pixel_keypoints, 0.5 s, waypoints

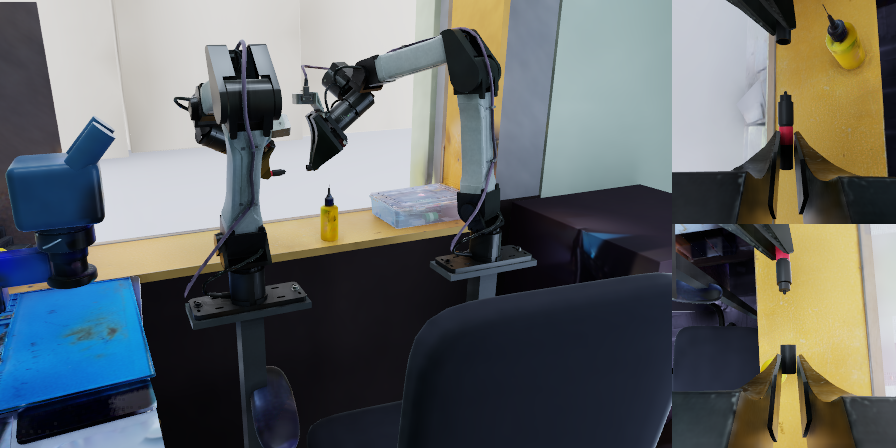R -51 -140 1336, -73 68 -9, -32 -22 92, 14. L -153 -117 1291, 66 23 71, 31 78 -54, 12. Camera 474, -1 -95 -32

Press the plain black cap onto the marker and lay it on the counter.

R511351501472401504470398493 L387381500431411505429401498
